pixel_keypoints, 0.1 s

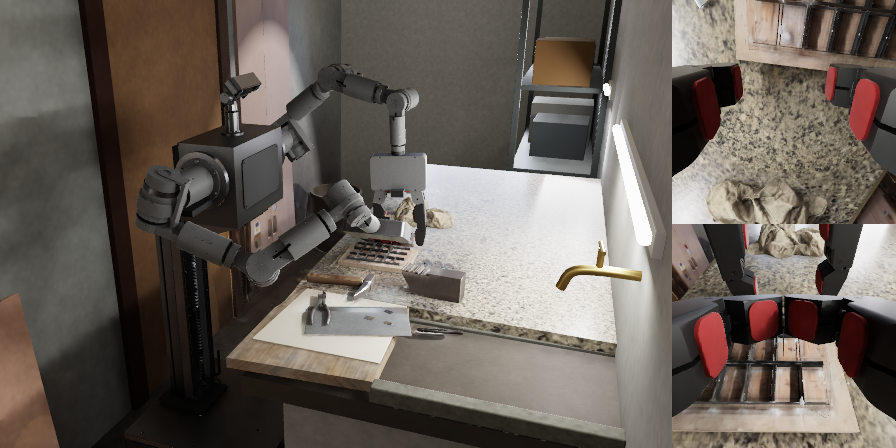R 181 50 2014, 28 16 95, 95 11 -30, 1. L 211 51 2088, 5 94 33, -96 -4 27, 106. Camera 798, 0 -94 -34

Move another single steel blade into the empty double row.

R550516500556523499560524500 L562472501546523502581525503
